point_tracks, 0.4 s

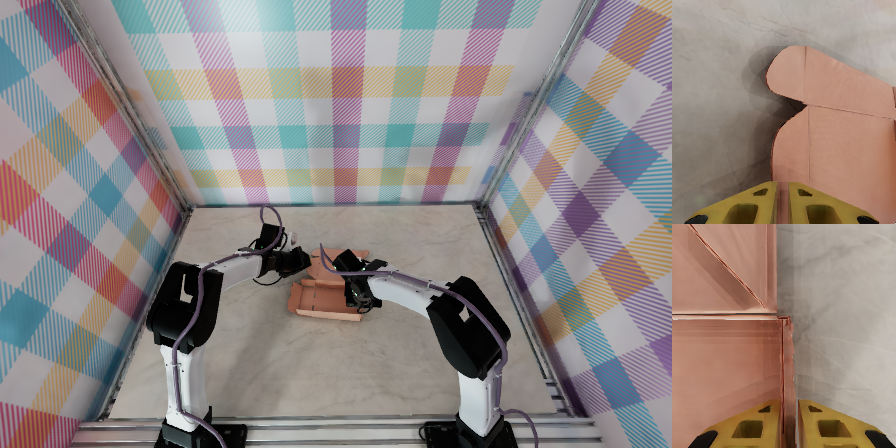R 76 226 886, 3 41 91, 100 6 -6, 6. L -93 128 953, 58 18 79, 77 -44 -46, 4. Camera 860, -1 -64 -77
0: (363.7, 291.9, 0.777)
1: (357.2, 299.5, 0.887)
2: (366.0, 300.2, 0.885)
10: (279.7, 261.2, 0.858)
11: (309.8, 262.7, 0.947)
12: (304.4, 265.5, 0.959)

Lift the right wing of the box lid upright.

0: (363.1, 293.6, 0.780)
1: (357.6, 302.1, 0.889)
2: (364.3, 302.5, 0.888)
10: (284.7, 260.4, 0.839)
11: (312.1, 262.0, 0.935)
12: (307.1, 263.9, 0.944)
